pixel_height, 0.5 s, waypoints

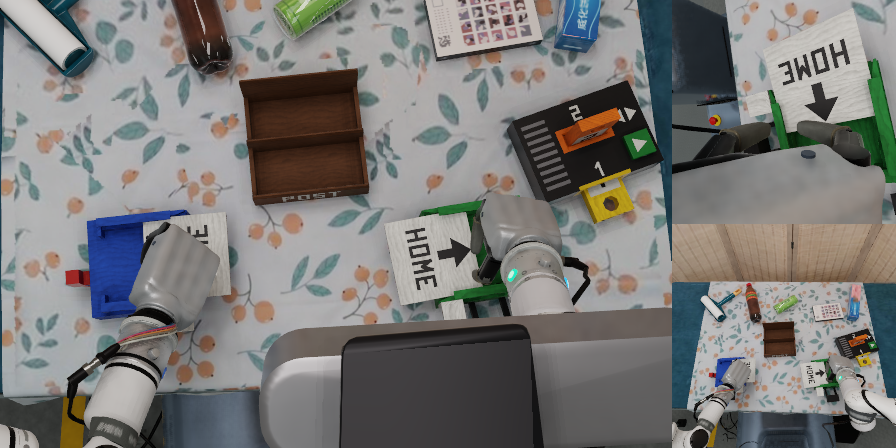R 171 988 144, -35 86 -36, 8 42 91, 23, tips -9 79 127, -7 126 133, -14 92 79, -32 91 75, -51 96 71. L -199 1017 122, -30 95 3, 45 12 88, 24, tips -3 73 134, -2 121 141, 8 87 85, 26 89 81, 44 95 78. Camera 1102, 0 98 19, 100 0 0

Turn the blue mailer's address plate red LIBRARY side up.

R466274139455537530497 L212303079495561535497r500500500
